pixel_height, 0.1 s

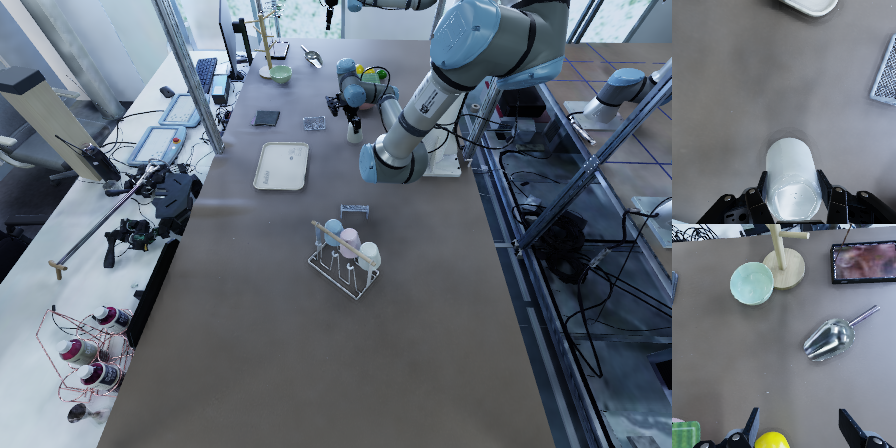R -48 759 1894, -15 99 -6, 6 7 100, 88. L 76 917 1215, 13 99 9, -36 -3 93, 62. Camera 1004, -1 81 58, 100 1 0

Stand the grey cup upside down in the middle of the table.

L354128087500500500460
